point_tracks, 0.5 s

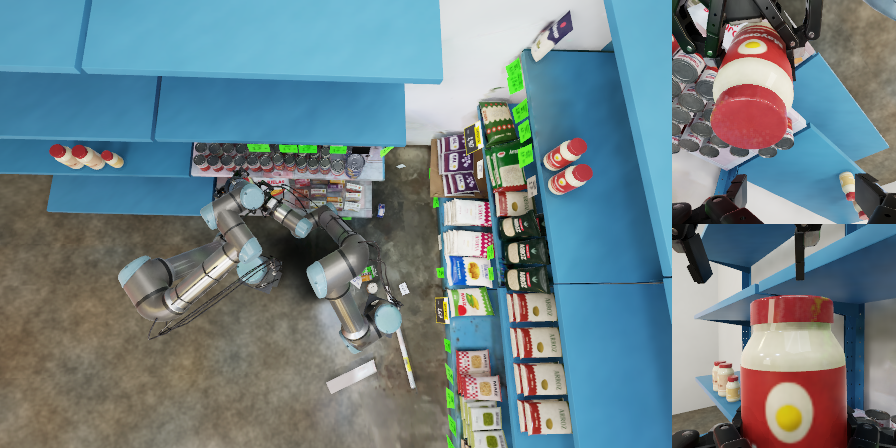R -379 -151 1488, -82 -56 9, 57 -80 20, 70. L -421 -164 1366, -53 -26 81, -65 74 -18, 87. Camera 1656, 5 -20 -98
0: (268.3, 203.8, 1.478)
1: (238.4, 196.2, 1.480)
2: (251.8, 179.3, 1.497)
10: (235.3, 186.6, 1.269)
11: (216.1, 191.1, 1.356)
12: (235.8, 171.1, 1.376)

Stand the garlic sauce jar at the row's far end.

0: (260.6, 205.9, 1.463)
1: (233.4, 194.4, 1.468)
2: (240.9, 184.9, 1.478)
10: (235.3, 186.6, 1.269)
11: (216.0, 191.1, 1.356)
12: (235.8, 171.0, 1.376)
